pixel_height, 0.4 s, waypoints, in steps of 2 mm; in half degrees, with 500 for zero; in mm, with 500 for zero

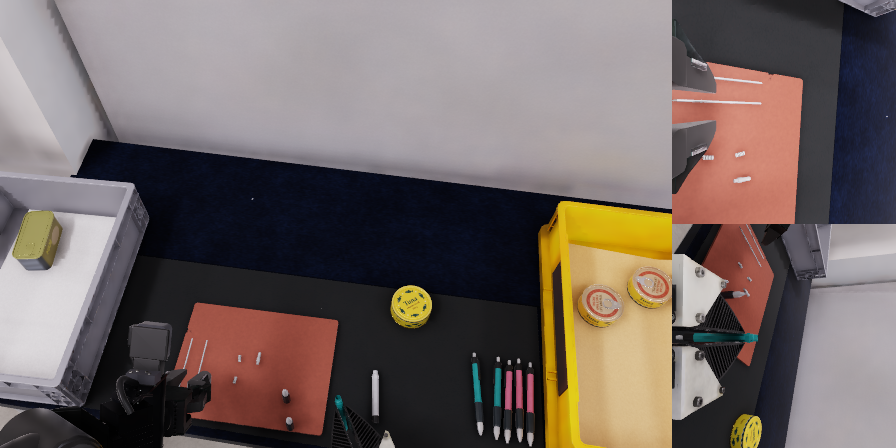R 11 913 256, -33 24 91, 94 0 34, 10. L -233 941 330, 8 77 63, 99 -2 -10, 25. Camera 1001, 0 83 55, 100 0 0

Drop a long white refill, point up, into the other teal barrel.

R343416044500500500490 L190382021501502502501
